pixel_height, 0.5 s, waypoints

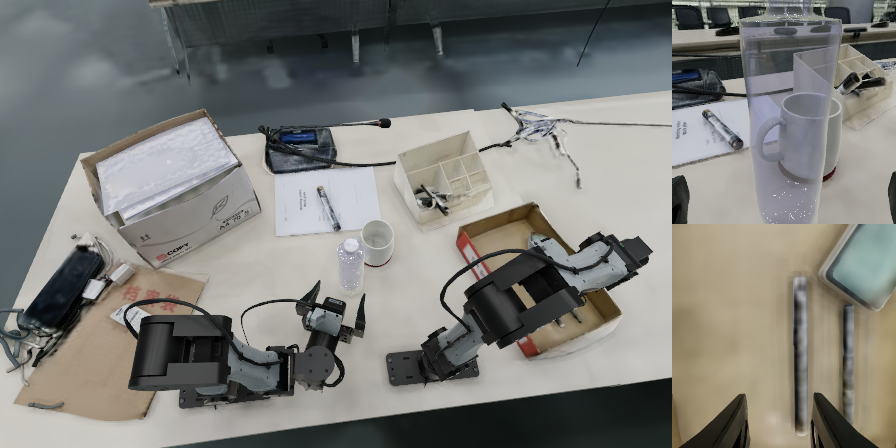R 455 852 303, 2 98 18, 92 -9 39, 34. L -11 800 280, 31 6 95, 95 -2 -31, 97. Camera 942, -2 87 49, 100 2 0

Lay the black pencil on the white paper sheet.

R557292091506496497499 L341294143500500503501
